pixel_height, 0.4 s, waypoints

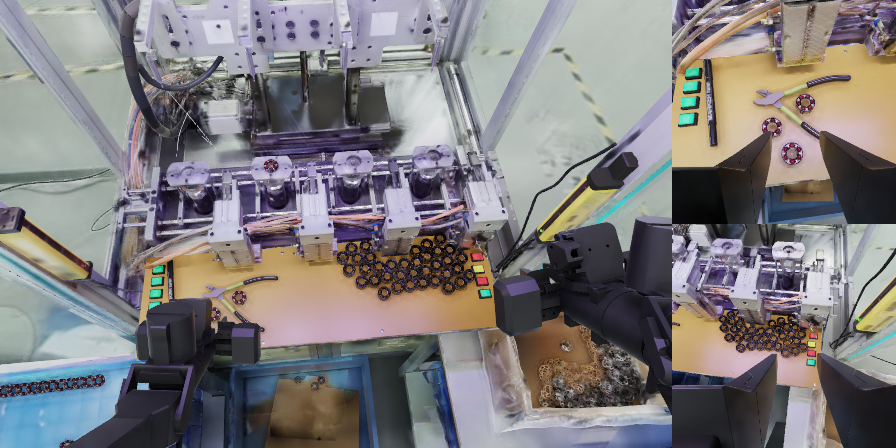R 266 522 197, -14 77 62, 97 0 22, 29. L -205 736 185, 1 76 65, 100 1 -2, 36. Camera 832, 1 89 45, 100 -1 0

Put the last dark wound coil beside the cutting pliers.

R538273311500500500502 L204312151500500500500
